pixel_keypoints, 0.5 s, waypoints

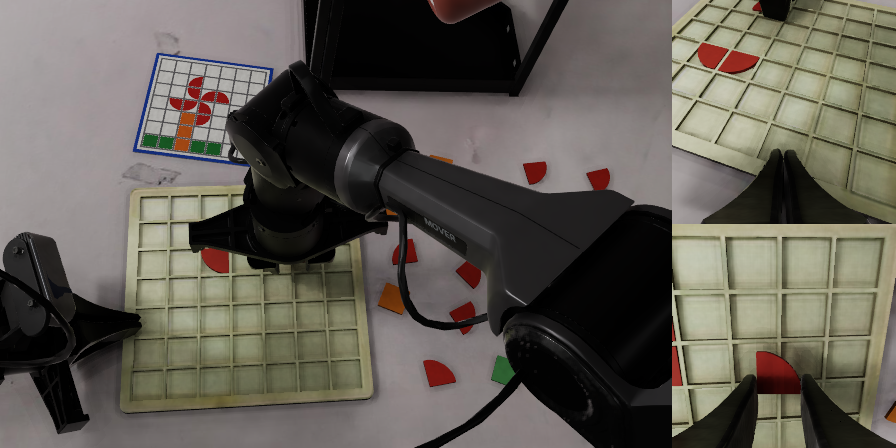R -40 30 737, -2 39 92, 99 -9 5, 23. L -187 90 708, 71 0 70, 40 83 -40, 0. Camera 702, 10 -45 -89

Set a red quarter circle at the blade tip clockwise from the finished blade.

R433461502425551500460546499 L148696511280699519273671519
